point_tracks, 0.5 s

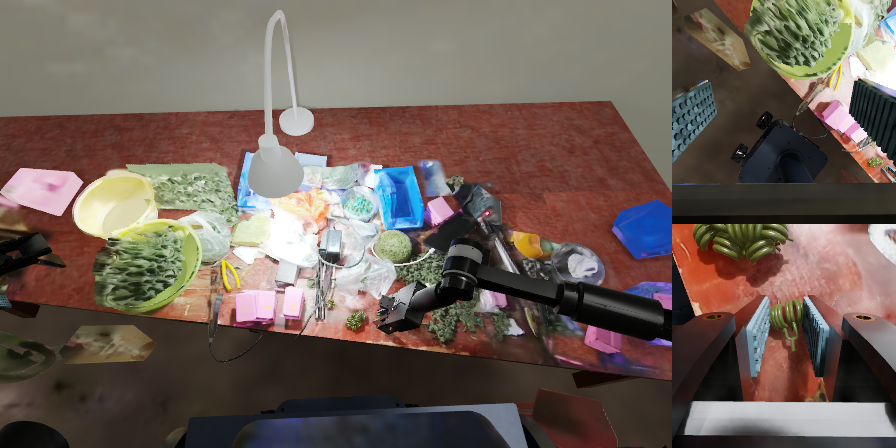R 119 248 935, -28 38 88, 42 -78 47, 23. L -479 92 561, -2 25 97, 74 -64 18, 84. Camera 946, 0 -52 -85
0: (401.0, 310.1, 0.829)
1: (377.9, 324.9, 0.925)
2: (383.8, 310.4, 0.945)
10: (-41.5, 273.1, 0.445)
11: (64.0, 260.2, 0.571)
12: (5.0, 304.6, 0.551)

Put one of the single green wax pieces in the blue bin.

0: (408.0, 307.6, 0.796)
1: (385.0, 319.2, 0.897)
2: (387.7, 312.2, 0.907)
10: (-41.5, 273.2, 0.445)
11: (64.0, 260.3, 0.571)
12: (4.9, 304.7, 0.551)
